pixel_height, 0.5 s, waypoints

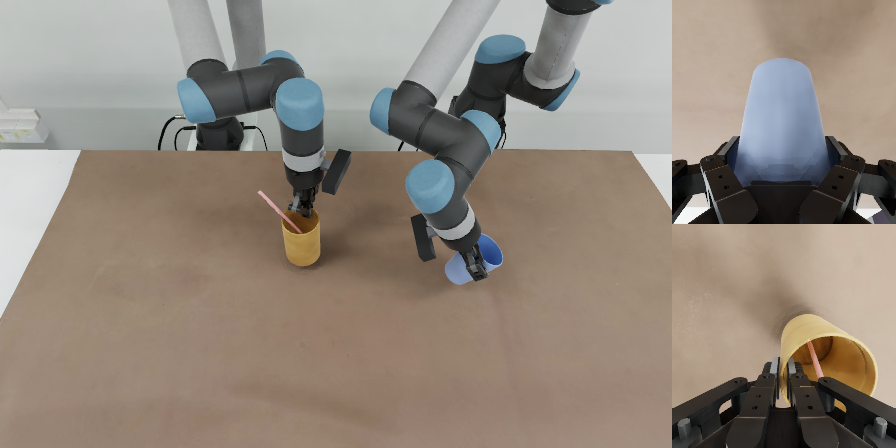R -52 727 563, 0 100 0, -35 0 -94, 6. L 303 762 465, 52 85 4, -7 0 100, 72. Camera 870, 1 81 58, 100 -1 0

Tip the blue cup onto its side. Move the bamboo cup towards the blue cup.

R308211137500500500494 L477259104500500506460
